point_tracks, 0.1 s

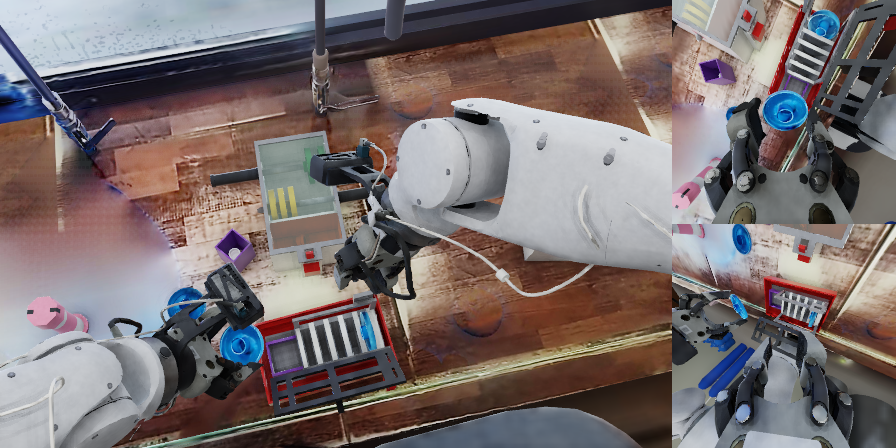R 21 65 711, -39 49 78, 84 -16 52, 33. L -125 157 746, 45 0 90, 61 73 -31, 58. Camera 898, 0 -38 -92
0: (400.3, 229.8, 0.617)
1: (334.9, 282.2, 0.697)
2: (371.1, 273.3, 0.725)
10: (172.9, 367.9, 0.639)
11: (255.8, 371.6, 0.734)
12: (221.4, 323.3, 0.758)

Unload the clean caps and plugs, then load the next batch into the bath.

0: (399.7, 229.3, 0.618)
1: (333.8, 282.2, 0.697)
2: (370.7, 273.3, 0.725)
10: (182.5, 361.2, 0.646)
11: (264.3, 347.3, 0.738)
12: (249.0, 323.8, 0.750)
